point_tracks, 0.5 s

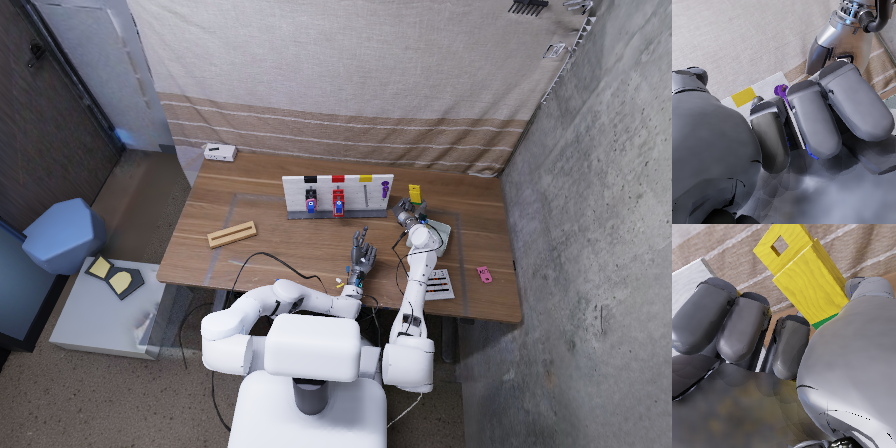R 333 -103 1522, 51 -71 49, 81 20 -55, 42, tips -25 -138 238, -22 -186 238, -4 -138 138, 19 -142 130, 32 -145 124. L 104 29 1411, 19 -89 -42, 52 -27 81, 54, tips -55 136 231, -52 199 232, -18 138 131, 4 142 127, 23 144 123. Camera 1394, 2 -54 -84
0: (404.5, 219.5, 1.464)
1: (409.8, 197.9, 1.539)
2: (423.8, 200.3, 1.505)
3: (-0.025, -0.138, 0.238)
4: (-0.022, -0.186, 0.238)
5: (-0.004, -0.138, 0.138)
6: (0.019, -0.142, 0.130)
7: (0.032, -0.145, 0.124)
10: (356.6, 258.2, 1.461)
11: (367.6, 228.8, 1.441)
12: (358.6, 234.4, 1.382)
13: (-0.055, 0.136, 0.231)
14: (-0.052, 0.199, 0.232)
15: (-0.018, 0.138, 0.131)
16: (0.004, 0.142, 0.127)
17: (0.023, 0.144, 0.123)

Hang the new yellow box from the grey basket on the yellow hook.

0: (407.2, 226.5, 1.457)
1: (411.3, 200.7, 1.509)
2: (415.7, 200.3, 1.496)
10: (356.5, 258.2, 1.462)
11: (367.7, 228.7, 1.443)
12: (358.4, 234.5, 1.381)
13: (-0.054, 0.137, 0.231)
14: (-0.052, 0.198, 0.232)
17: (0.023, 0.145, 0.123)
